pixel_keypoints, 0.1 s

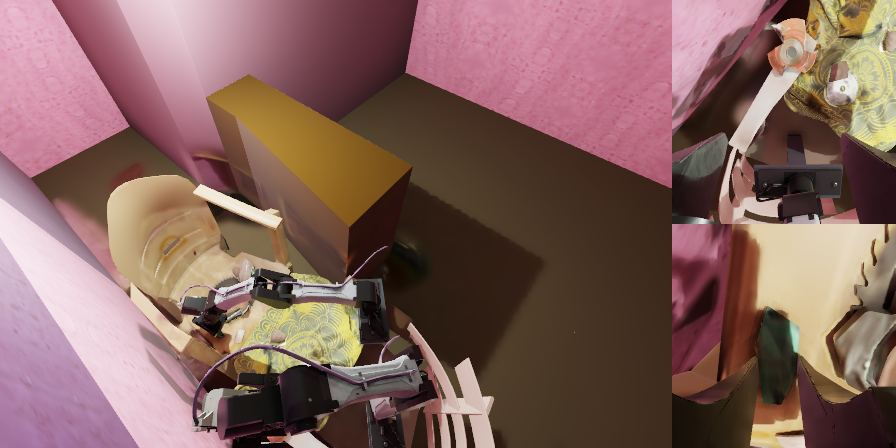R -467 415 1284, -39 56 73, 40 -61 68, 28. L -139 395 678, -49 51 71, -5 -83 56, 87. Camera 1327, 0 -58 -82

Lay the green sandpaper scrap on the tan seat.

R383644496375666499380657490 L455778500
